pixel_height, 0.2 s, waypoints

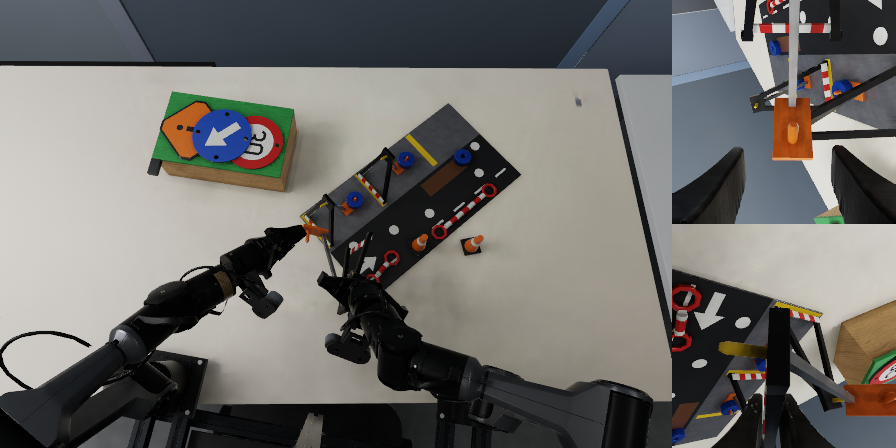R 45 799 147, -16 81 57, -87 -39 31, 8. L -67 772 214, 73 42 54, -43 90 -13, 51. Camera 970, 1 95 30, 100 -1 0

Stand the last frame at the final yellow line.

R356270203497510506492 L280236208499493501501
